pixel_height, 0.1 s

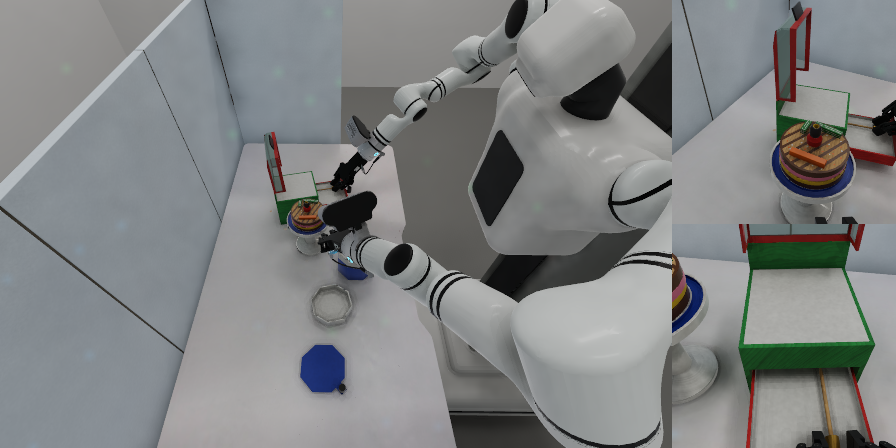R -2 669 712, -63 76 -14, -21 0 98, 22. L -15 555 423, -37 64 67, 87 0 49, 16. Camera 730, 0 77 64, 100 0 0

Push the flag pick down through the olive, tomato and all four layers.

R335185061500500500498 L329236175500500500499
